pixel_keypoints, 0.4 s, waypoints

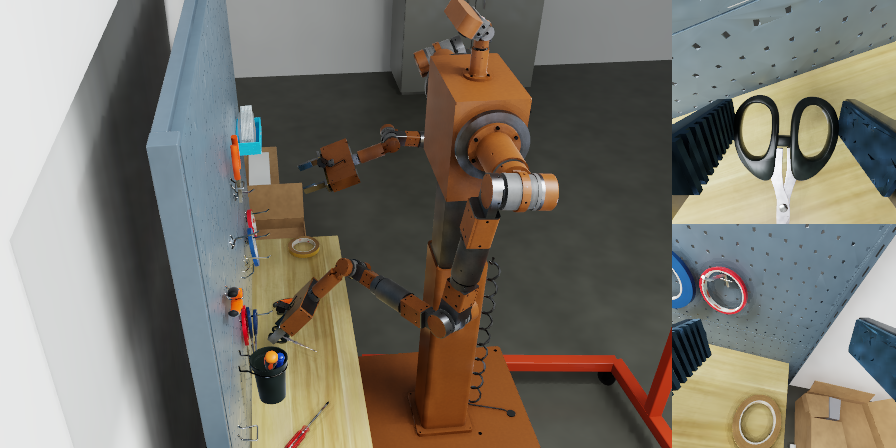R -95 -142 2273, -93 34 12, -20 -76 62, 88. L -161 292 2004, -63 63 45, 20 -43 88, 65. Camera 1452, 0 -83 -56

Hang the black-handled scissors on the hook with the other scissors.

R505411500473451500467414500 L489636492453653475449662491
